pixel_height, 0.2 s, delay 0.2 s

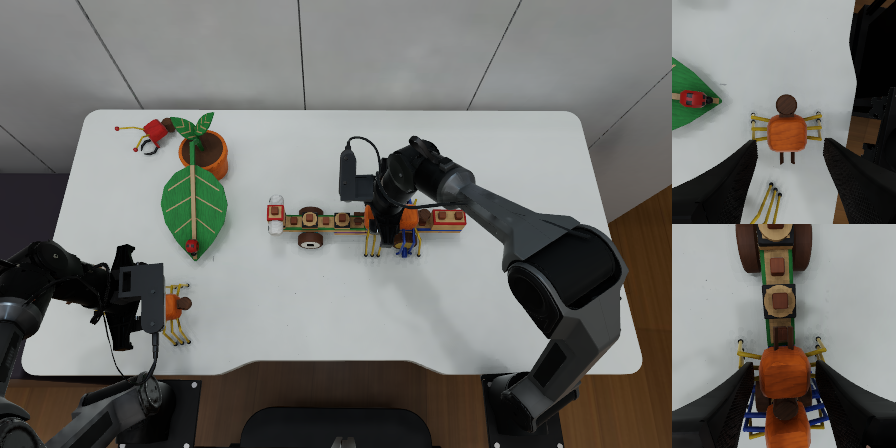R 84 757 329, -15 99 6, 4 -6 100, 58. L -304 732 153, 26 96 4, 15 0 -99, 59. Camera 854, 1 93 38, 100 -1 0

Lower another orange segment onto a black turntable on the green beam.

R376215097500500500501 L162306096498499500517
